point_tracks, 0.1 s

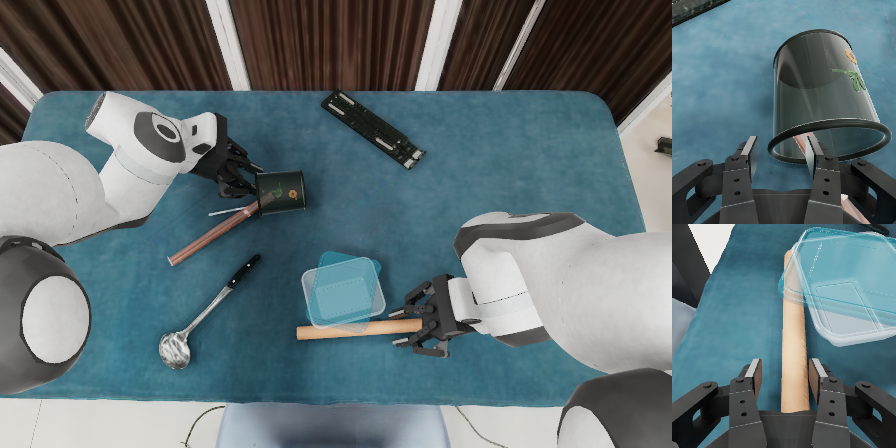R 120 193 824, -71 36 61, -9 -90 43, 40. L -172 -94 941, 64 26 72, 12 90 -43, 40. Camera 868, 0 -41 -91
0: (457.0, 312.7, 0.751)
1: (403.0, 344.5, 0.811)
2: (398.2, 312.0, 0.837)
10: (206.8, 158.8, 0.854)
11: (255.4, 191.9, 0.928)
12: (254.4, 167.7, 0.954)

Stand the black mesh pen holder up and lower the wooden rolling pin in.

0: (452.7, 311.9, 0.767)
1: (400.1, 341.9, 0.829)
2: (395.9, 309.8, 0.854)
10: (209.5, 156.5, 0.862)
11: (258.3, 188.6, 0.935)
12: (257.1, 164.5, 0.960)
